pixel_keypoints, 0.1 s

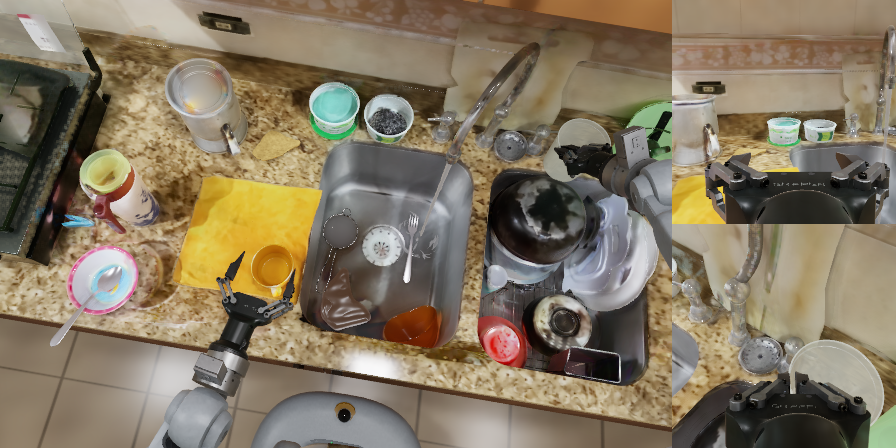R 472 -160 1036, -16 -37 92, 93 -37 2, 7. L -124 67 911, 32 -84 44, 95 31 -11, 100. Camera 1265, 0 -33 -94

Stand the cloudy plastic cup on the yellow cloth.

R770399447726380453736375453 L408642500465570500404537500
